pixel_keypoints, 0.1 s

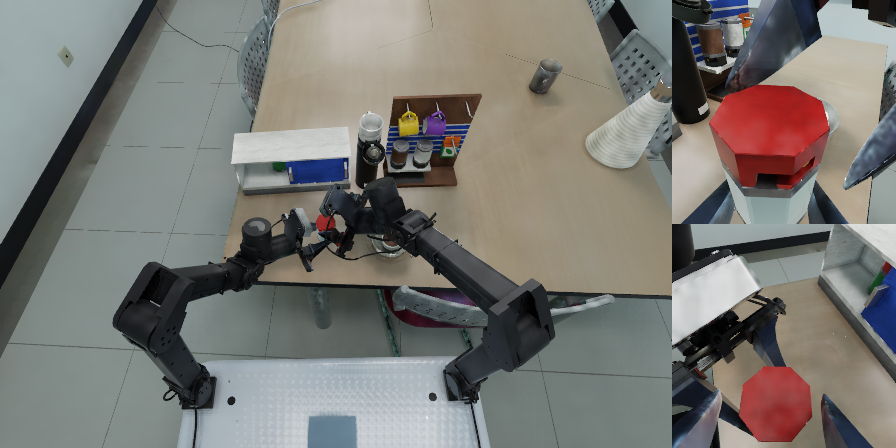R -17 -4 855, -76 1 65, 38 -80 46, 63. L -29 25 908, 89 -26 38, 43 78 -46, 44. Camera 921, -2 -50 -87

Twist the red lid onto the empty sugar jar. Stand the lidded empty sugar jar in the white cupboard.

R545498478495523477510478483 L444535500493527504485503497
